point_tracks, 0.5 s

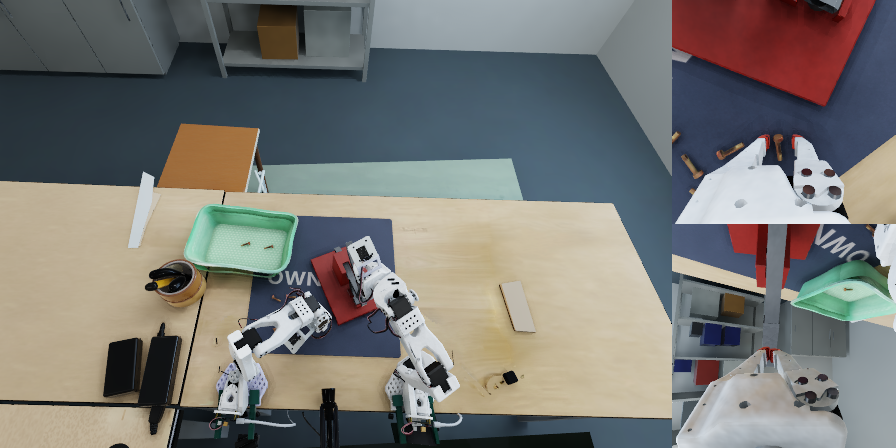R 37 88 732, -44 -36 82, -86 44 -26, 0. L -41 245 851, 3 48 88, 70 61 -36, 20. Camera 871, 2 -52 -85
0: (385.1, 296.5, 0.634)
1: (357.6, 263.8, 0.735)
2: (349.5, 268.2, 0.730)
10: (315.4, 311.7, 0.746)
11: (325.0, 330.3, 0.844)
12: (313.8, 318.5, 0.858)

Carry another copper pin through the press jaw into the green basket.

0: (385.1, 296.5, 0.634)
1: (357.6, 263.8, 0.735)
2: (349.5, 268.3, 0.730)
10: (315.0, 311.7, 0.747)
11: (321.9, 327.2, 0.849)
12: (316.3, 321.4, 0.856)
